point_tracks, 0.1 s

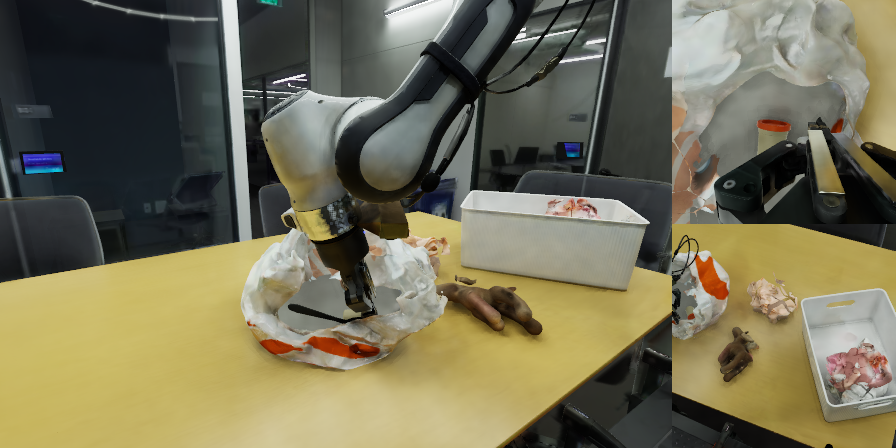R 53 143 588, 33 85 42, -5 46 -89, 0. Camera 351, 0 -97 -26
0: (345.1, 251.8, 0.538)
1: (368.8, 308.0, 0.597)
2: (369.3, 316.5, 0.579)

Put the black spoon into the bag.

0: (344.2, 258.6, 0.544)
1: (366.4, 313.9, 0.604)
2: (366.7, 322.3, 0.586)
